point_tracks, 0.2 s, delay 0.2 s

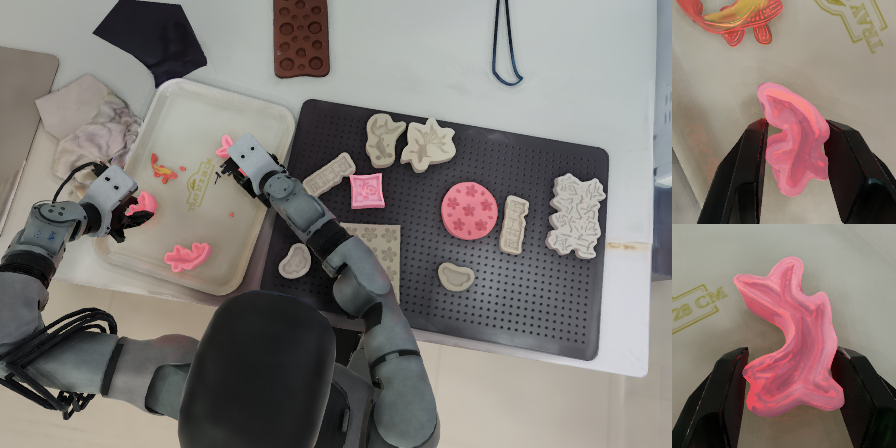R -167 -115 801, -57 -45 69, 74 -65 18, 43. L -347 -27 770, 36 -17 92, 72 67 -16, 30. Camera 774, 0 -22 -98
0: (276.4, 187.3, 0.718)
1: (232.9, 173.1, 0.795)
2: (259.1, 151.9, 0.807)
10: (81.7, 219.5, 0.660)
11: (151.5, 218.2, 0.766)
12: (133.3, 199.6, 0.774)

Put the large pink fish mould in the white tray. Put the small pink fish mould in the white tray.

0: (274.6, 187.4, 0.716)
1: (236.1, 170.6, 0.797)
2: (254.0, 155.4, 0.804)
10: (77.9, 221.9, 0.662)
11: (144.2, 218.4, 0.771)
12: (131.4, 205.8, 0.776)
